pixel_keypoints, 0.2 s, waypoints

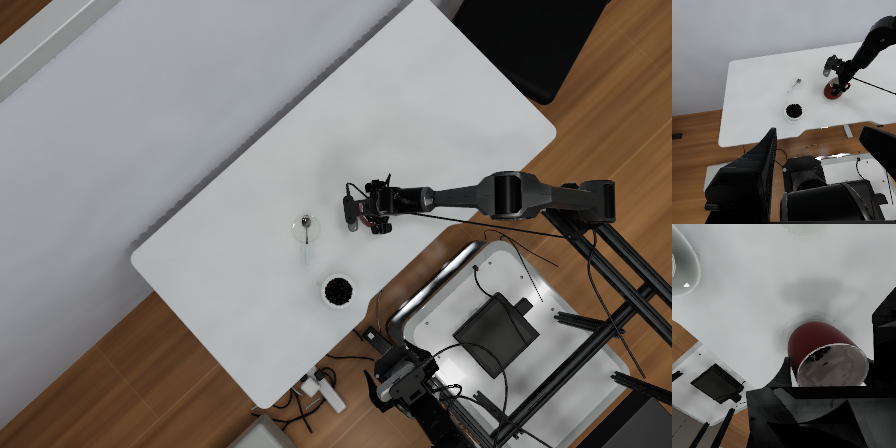R 113 -39 1300, 1 8 100, -14 -99 8, 88. L 112 288 983, -45 -50 74, 81 -58 10, 100. Camera 1364, 0 -9 -100

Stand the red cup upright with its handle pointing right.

R544471500542499501538460499 L585769500
